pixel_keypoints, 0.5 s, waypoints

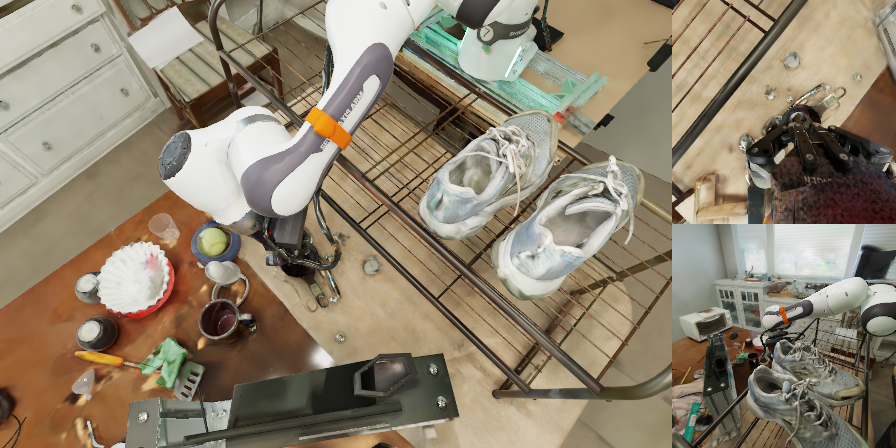R -76 50 760, 40 41 82, -16 91 -38, 13. Camera 790, -1 -46 -89

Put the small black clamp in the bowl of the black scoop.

R428506511460532508458545515
